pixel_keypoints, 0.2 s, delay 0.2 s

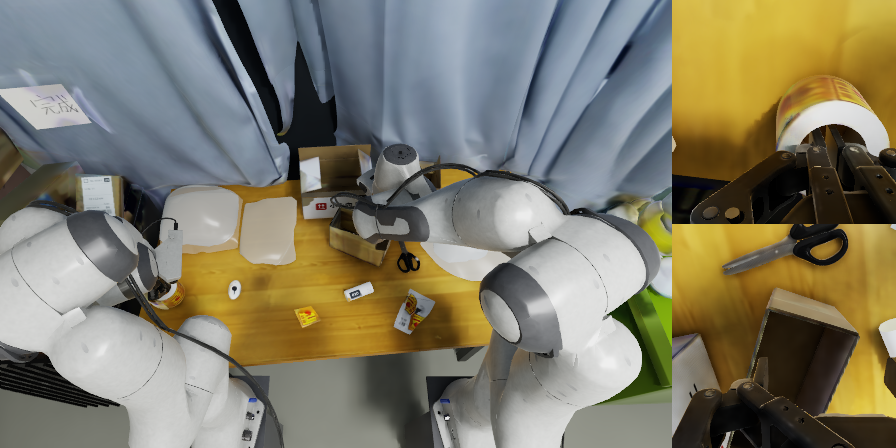R 123 29 1126, -2 51 86, -13 85 -51, 87. L -488 183 1155, 1 51 86, 15 85 -51, 8. Camera 1127, 0 -51 -86

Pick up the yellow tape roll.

R547480502545488503542542500 L314570498330604496331587500
